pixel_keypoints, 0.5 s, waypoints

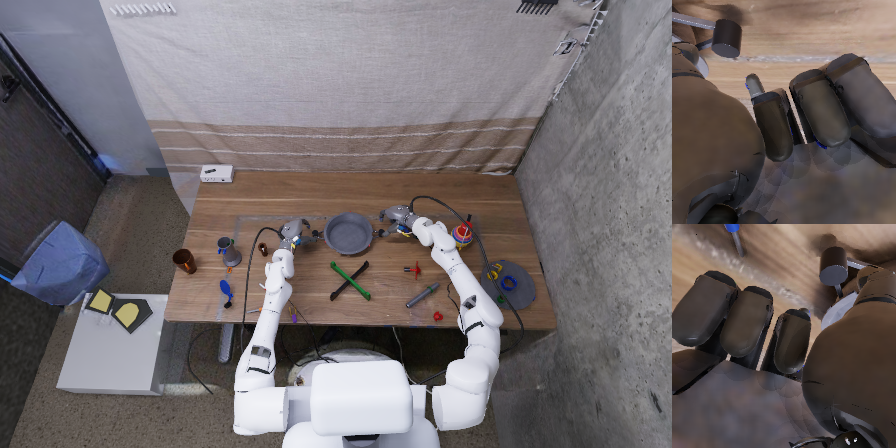R 198 15 1560, -25 52 82, 1 85 -53, 56, tips -55 -132 234, -55 -198 235, -22 -142 136, 2 -144 130, 17 -149 127. L -101 38 1558, 43 26 87, -49 -74 46, 47, tips -77 141 216, -75 197 217, -40 150 120, -16 154 117, 1 158 112. Camera 1402, -2 -54 -84

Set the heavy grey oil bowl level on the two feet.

R559482500548496498549516502t500500500i500500500r500500500 L459502503470502504479523500i500500500l500500500
